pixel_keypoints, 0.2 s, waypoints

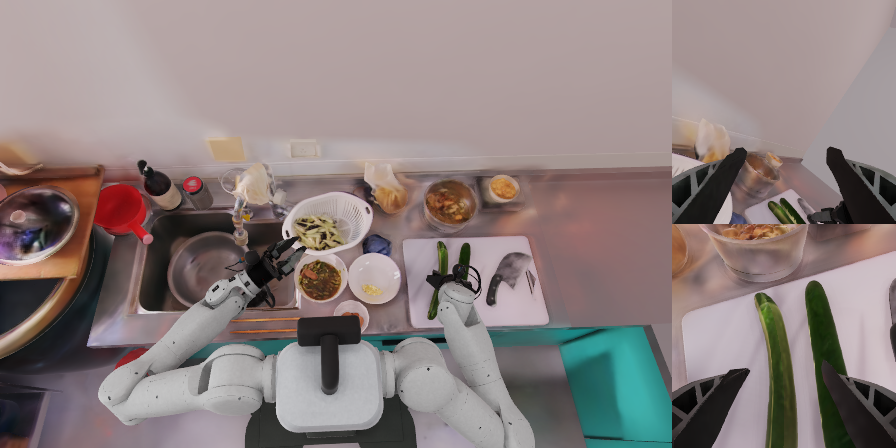R 368 167 1293, 20 -19 96, 94 31 -14, 65. L -108 56 1140, 78 -62 9, 40 39 -83, 69. Camera 1537, 1 -45 -89

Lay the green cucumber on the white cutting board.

R616594495599568496628583494 L430568500469540497458518503
